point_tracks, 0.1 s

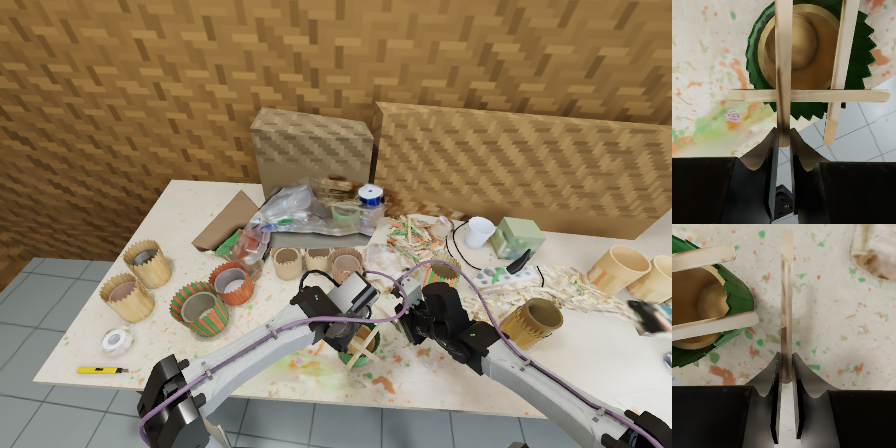R 167 265 777, -49 6 87, 76 -45 46, 9. L 11 280 713, 23 41 88, 78 46 -42, 10. Camera 870, 2 -68 -73
0: (435.7, 337.6, 0.672)
1: (396.2, 328.3, 0.770)
2: (403.4, 321.7, 0.783)
10: (327.5, 336.7, 0.608)
11: (345.3, 344.3, 0.707)
12: (335.5, 336.5, 0.720)

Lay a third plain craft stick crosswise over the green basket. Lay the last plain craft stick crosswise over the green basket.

0: (435.6, 337.7, 0.672)
1: (397.2, 327.4, 0.772)
2: (402.3, 322.7, 0.781)
10: (327.8, 337.9, 0.613)
11: (343.1, 344.7, 0.715)
12: (336.6, 339.4, 0.723)
